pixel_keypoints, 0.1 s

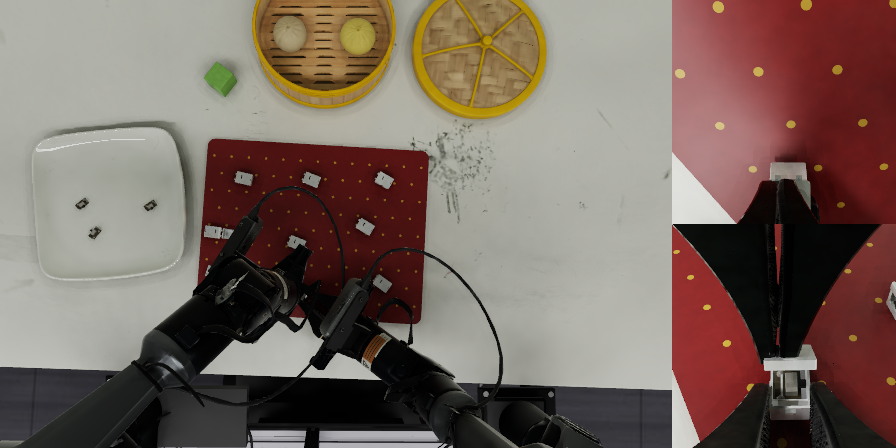R -43 117 672, -73 -43 53, 53 -85 5, 15. L -70 104 651, 13 15 98, 53 -84 6, 0. Camera 696, 1 -5 -100

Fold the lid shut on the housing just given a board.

R532676506470620506477603505 L449616494465597498458614499
